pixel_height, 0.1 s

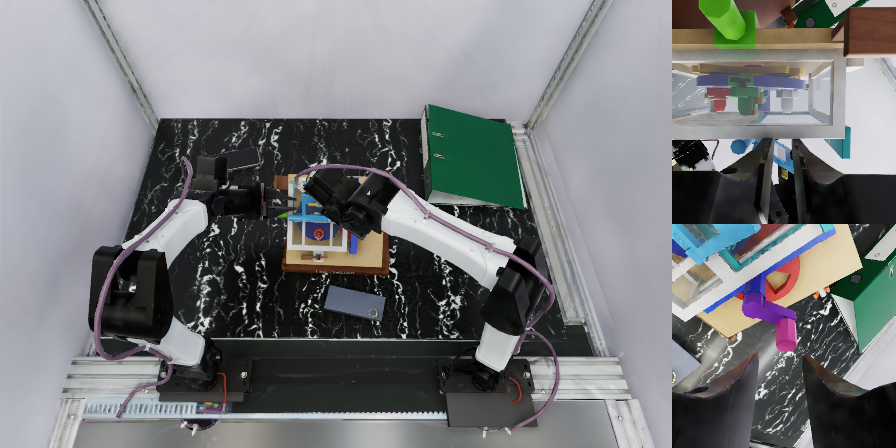R 60 750 466, 1 80 60, 56 -51 66, 36. L -113 787 523, 73 58 37, 3 -57 82, 16. Camera 968, -1 86 51, 100 1 0

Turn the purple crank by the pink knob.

R368214217495486488501 L289203181500500500501
